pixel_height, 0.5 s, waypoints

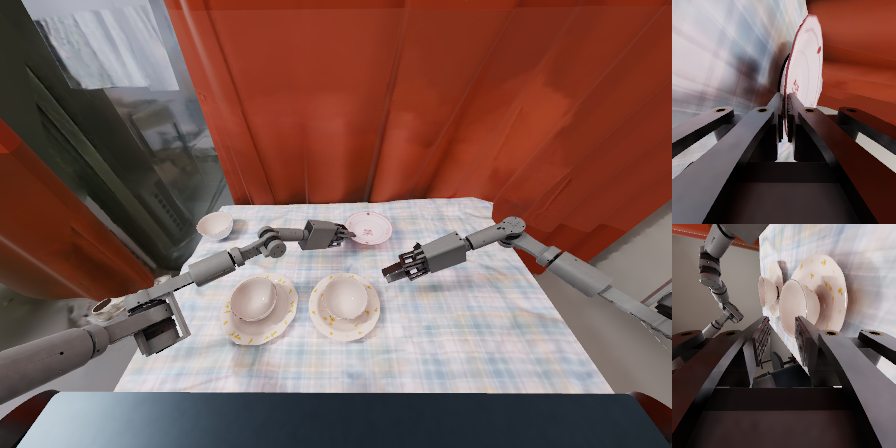R 145 540 342, -89 43 -15, 43 90 7, 27. L 50 621 558, 75 50 43, 42 -87 26, 3. Base. Camera 696, 0 71 71, 100 1 0

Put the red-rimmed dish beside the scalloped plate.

R390275156500500500501 L350234084500500500497 B500500500
